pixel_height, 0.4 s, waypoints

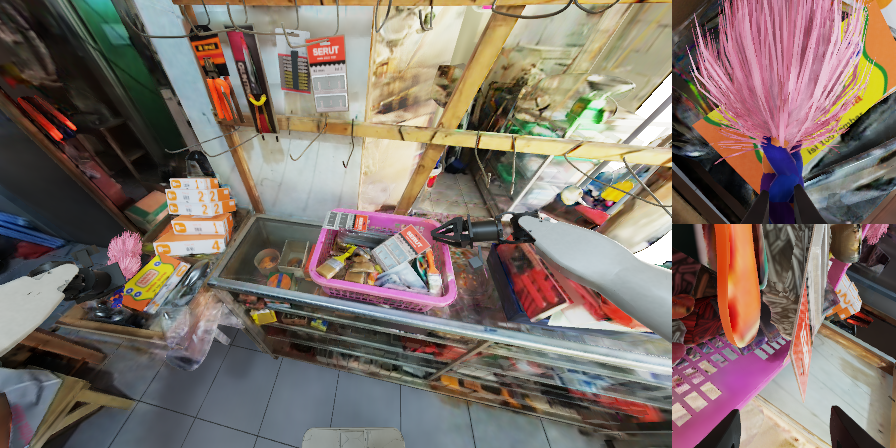R 289 481 423, -87 42 26, -48 -83 -28, 43. L -661 574 325, -31 84 44, 81 0 58, 12. Base. Head 0 46. Camera 678, -1 71 70, 100 1 0

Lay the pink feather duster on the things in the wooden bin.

R426237186499501500493 L126290070500499499489 B500500500
